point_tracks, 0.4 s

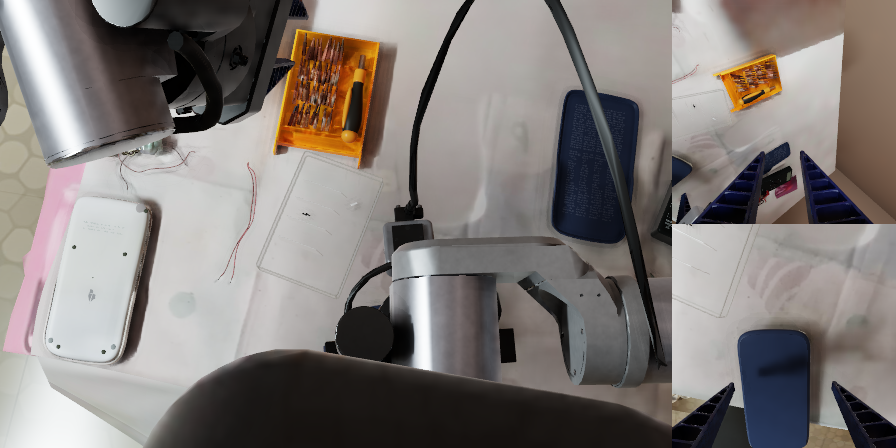R 72 121 800, -1 12 99, 100 -7 2, 98. L -37 -148 669, 29 -21 93, 29 -91 -29, 37. Camera 852, 0 -27 -96
0: (425.4, 356.0, 0.681)
1: (349.4, 355.4, 0.799)
2: (472.3, 346.2, 0.801)
10: (228.9, 39.0, 0.557)
11: (300.2, 3.5, 0.660)
12: (280.4, 72.8, 0.677)

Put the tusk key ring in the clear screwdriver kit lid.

0: (492.4, 349.8, 0.648)
1: (402.3, 349.2, 0.766)
2: (530.5, 339.6, 0.768)
10: (265.7, 47.9, 0.551)
11: (308.2, 2.8, 0.657)
12: (282.4, 71.4, 0.674)
